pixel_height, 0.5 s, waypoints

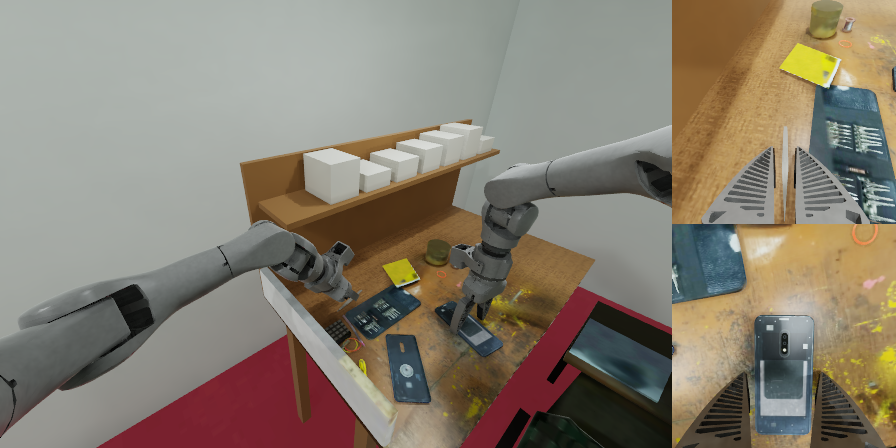R 358 596 503, 0 100 0, 89 0 45, 92. L 47 594 603, 39 79 48, 75 2 -66, 26. Base. Camera 618, 0 50 87, 100 0 0

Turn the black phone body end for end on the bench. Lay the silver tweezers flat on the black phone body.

R468324015500500500502 L351295020500500500501 B500500500
